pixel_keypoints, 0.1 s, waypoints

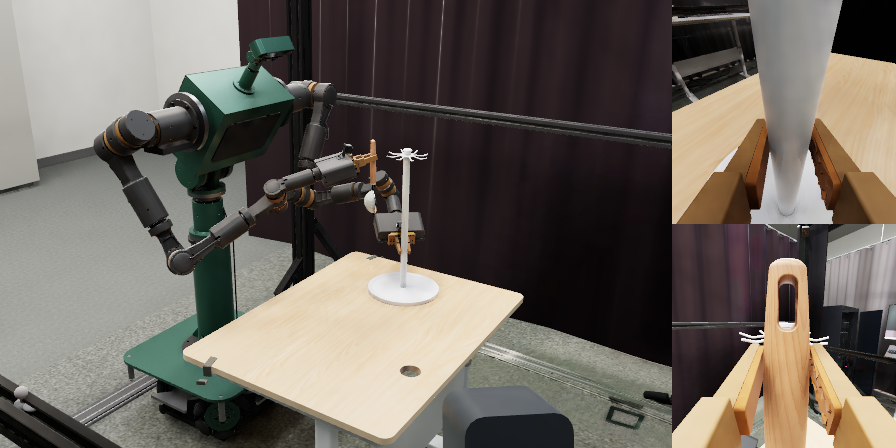R 96 -181 1795, 95 -31 8, 18 31 -93, 22. L 197 75 1919, 7 61 -79, -100 3 -6, 19. Camera 857, 0 -94 -34

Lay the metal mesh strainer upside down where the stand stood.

R492420499533398494535400505 L562501500564539500571538500
